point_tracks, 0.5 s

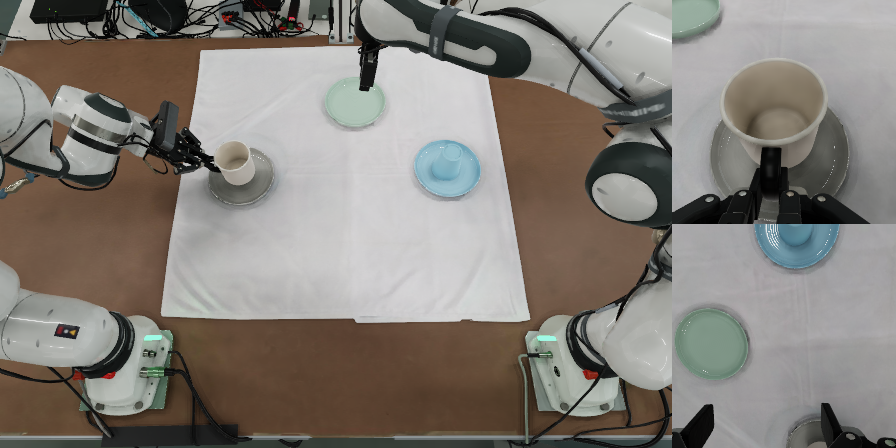R 63 -328 874, -7 36 93, -8 93 -36, 89. L -341 -166 1070, 67 25 69, 4 93 -37, 17. Camera 1018, -2 -38 -93
0: (373.3, 29.2, 0.762)
1: (366.2, 54.3, 0.894)
2: (363.3, 93.9, 0.855)
10: (164.8, 144.2, 0.986)
11: (207.8, 168.0, 1.063)
12: (209.0, 155.9, 1.077)

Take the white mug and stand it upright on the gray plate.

0: (373.4, 28.5, 0.761)
1: (366.2, 53.7, 0.892)
2: (363.3, 93.3, 0.853)
10: (164.2, 144.9, 0.989)
11: (207.4, 165.7, 1.069)
12: (208.2, 159.1, 1.076)
